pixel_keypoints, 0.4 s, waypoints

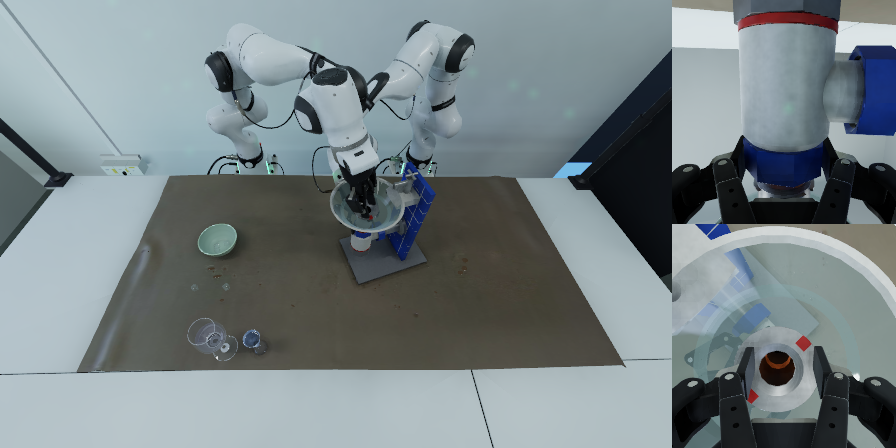R 89 -44 737, 30 69 66, -43 72 -55, 50. L 83 16 823, 23 86 -45, 97 -18 16, 63. Camera 878, 2 -59 -81

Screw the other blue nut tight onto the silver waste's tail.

R519433534535469535524498532 L517455484534502479521506487
